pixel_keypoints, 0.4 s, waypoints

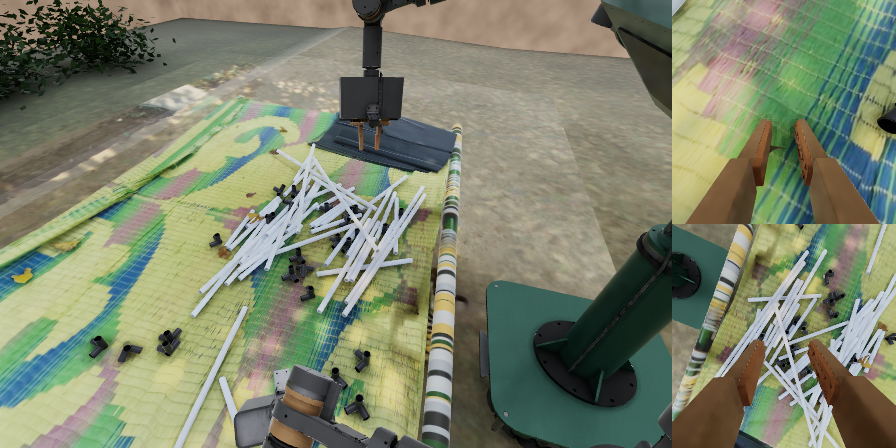R 80 -191 797, 0 94 34, -99 4 -10, 30. L -93 326 621, -14 28 95, 98 -13 18, 16. Camera 668, 0 -77 -64

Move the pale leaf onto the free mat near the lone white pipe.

R535302500541382500524382500 L451800479460769482443774483
